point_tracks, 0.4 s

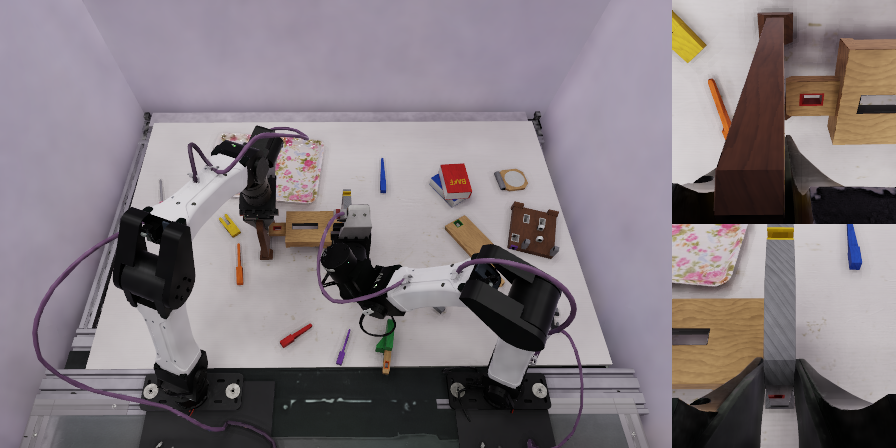R 25 21 989, -4 -68 73, 100 0 5, 18. L -164 -3 1002, -2 29 96, 100 -1 3, 14. Camera 952, 0 -53 -85
0: (350.8, 275.3, 0.901)
1: (338.9, 233.6, 0.988)
2: (356.0, 233.6, 0.990)
10: (254.7, 205.0, 0.887)
11: (270.4, 222.4, 1.002)
12: (255.1, 222.6, 1.001)

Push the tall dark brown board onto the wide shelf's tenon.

0: (350.7, 275.2, 0.901)
1: (341.9, 233.5, 0.988)
2: (352.9, 233.5, 0.989)
10: (258.2, 205.1, 0.888)
11: (270.1, 222.6, 1.003)
12: (261.1, 222.7, 1.002)
